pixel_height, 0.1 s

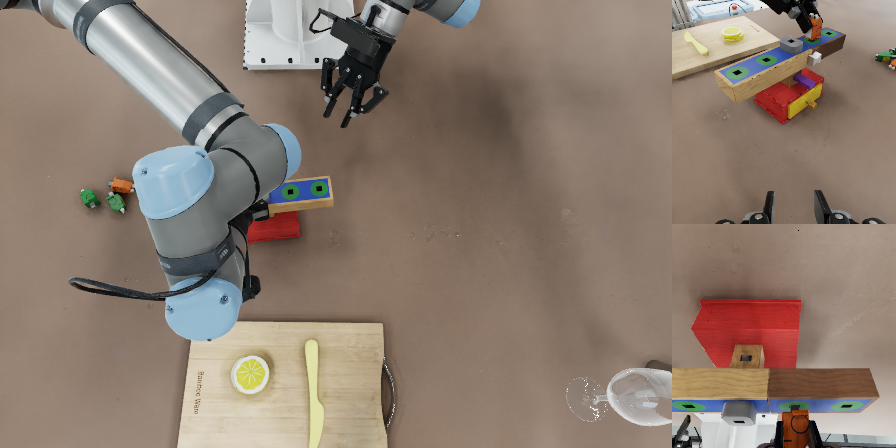R -151 668 336, -10 64 76, -99 1 -14, 24. L 29 715 533, -39 73 -56, -82 0 57, 38. Camera 803, 4 92 39, 100 -4 0

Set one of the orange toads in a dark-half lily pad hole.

R229196132500500500476 L337117088500500500499
